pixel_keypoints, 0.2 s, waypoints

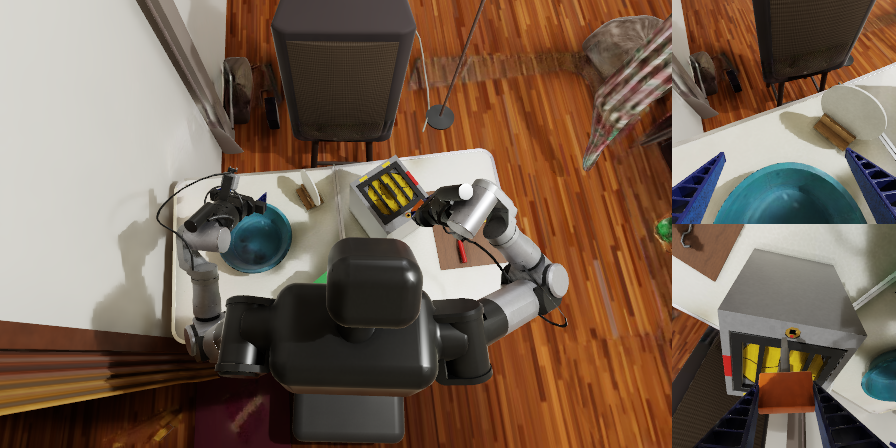R 235 -45 1141, -18 1 98, -69 71 -13, 44. L -268 -105 1237, 25 -54 80, 96 25 -13, 103. Camera 1403, -1 -31 -95

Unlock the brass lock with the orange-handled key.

R597472501581472498576479503
